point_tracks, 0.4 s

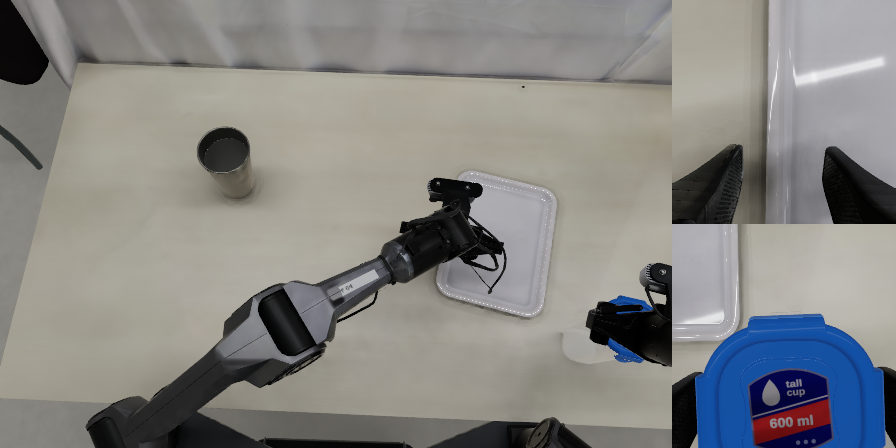R 414 145 723, 8 3 100, 97 24 -8, 91. L 201 26 897, 21 7 97, 95 21 -22, 46. Camera 912, 0 -34 -94
0: (678.9, 343.6, 0.603)
1: (589.4, 316.3, 0.727)
2: (668.8, 336.6, 0.718)
10: (451.1, 235.6, 0.780)
11: (469.5, 242.6, 0.890)
12: (432.0, 234.6, 0.904)

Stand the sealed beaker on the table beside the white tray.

0: (671.5, 347.5, 0.614)
1: (591.9, 320.5, 0.737)
2: (654.9, 337.6, 0.730)
10: (453.2, 238.9, 0.780)
11: (470.4, 246.9, 0.890)
12: (433.1, 239.4, 0.904)
